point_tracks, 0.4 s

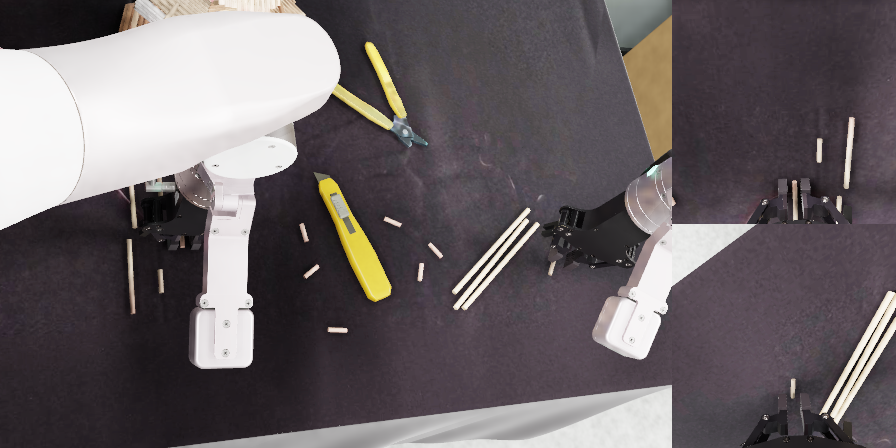R 244 33 857, -32 36 88, -88 -44 -14, 13. L -139 12 744, -32 36 88, -94 1 -35, 12. Camera 709, 32 -36 -87
0: (640.3, 213.1, 0.752)
1: (579.9, 261.6, 0.859)
2: (553.7, 247.9, 0.855)
10: (208.1, 184.4, 0.639)
11: (166.7, 237.6, 0.738)
12: (201.9, 237.0, 0.749)

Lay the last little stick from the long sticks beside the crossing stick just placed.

0: (627.3, 223.3, 0.765)
1: (569.0, 270.0, 0.872)
2: (544.0, 257.0, 0.868)
10: (163.9, 175.7, 0.598)
11: (138.6, 234.3, 0.702)
12: (183.4, 231.8, 0.712)
